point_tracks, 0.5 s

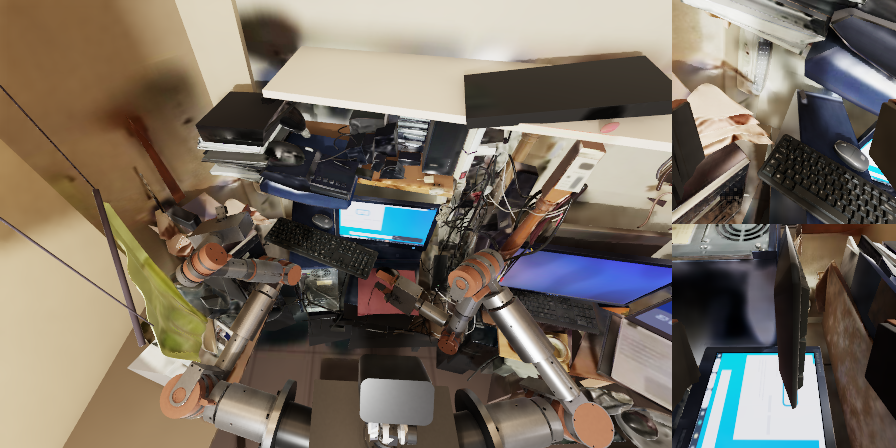R 158 203 1025, -79 -45 41, -2 -65 -76, 72. L -304 -34 863, 4 -50 87, 96 -22 -17, 72. Camera 1183, -2 -64 -77
0: (409.8, 299.1, 0.976)
1: (378.7, 286.5, 1.060)
2: (381.1, 273.8, 0.990)
10: (219.9, 233.8, 0.759)
11: (249.3, 209.5, 0.855)
12: (221.9, 216.2, 0.870)

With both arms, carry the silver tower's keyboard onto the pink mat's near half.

0: (409.1, 299.9, 0.975)
1: (377.7, 287.4, 1.058)
2: (380.1, 274.9, 0.987)
10: (220.0, 233.9, 0.759)
11: (249.2, 209.6, 0.855)
12: (222.0, 216.2, 0.870)
